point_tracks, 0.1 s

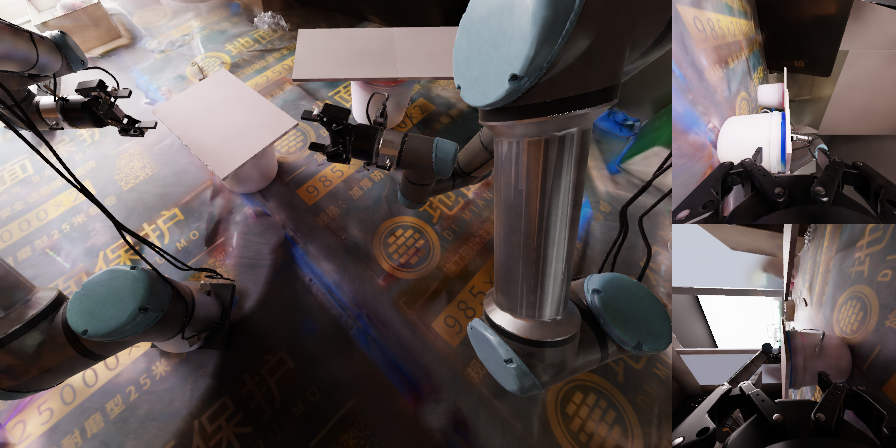R -68 -210 604, -94 -26 21, 8 45 89, 88. L -463 -275 646, 100 -3 -1, -2 -43 -90, 87. Camera 651, -2 -43 -90
0: (357.1, 141.4, 0.579)
1: (301.5, 111.7, 0.556)
2: (309.9, 147.9, 0.652)
10: (95.2, 111.9, 0.647)
11: (128.4, 90.8, 0.598)
12: (158.3, 127.0, 0.695)

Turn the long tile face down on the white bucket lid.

0: (359.0, 141.2, 0.576)
1: (303.3, 111.3, 0.553)
2: (311.5, 147.7, 0.649)
10: (93.1, 111.8, 0.647)
11: (126.1, 90.7, 0.598)
12: (156.3, 126.9, 0.695)
